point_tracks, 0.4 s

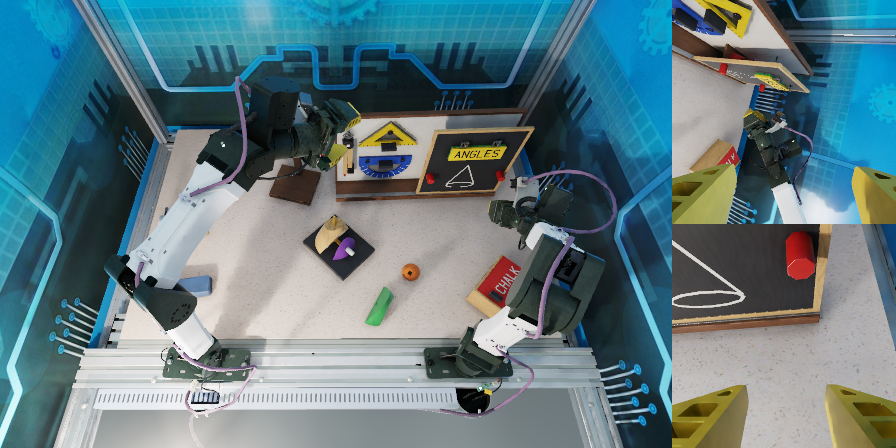R 448 -47 1008, -6 -35 94, 100 3 7, 42. L 22 -169 712, 76 -23 60, 34 -65 -68, 64. Camera 961, -1 -50 -87
0: (528.0, 221.8, 0.895)
1: (492.8, 205.9, 1.005)
2: (515.3, 206.6, 1.010)
10: (295.0, 140.5, 0.639)
11: (356.3, 115.6, 0.683)
12: (340.0, 151.7, 0.740)

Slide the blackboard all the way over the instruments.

0: (534.9, 210.4, 0.883)
1: (500.8, 189.7, 0.987)
2: (524.6, 189.3, 0.988)
10: (295.1, 140.3, 0.639)
11: (356.3, 115.6, 0.683)
12: (340.0, 151.6, 0.740)
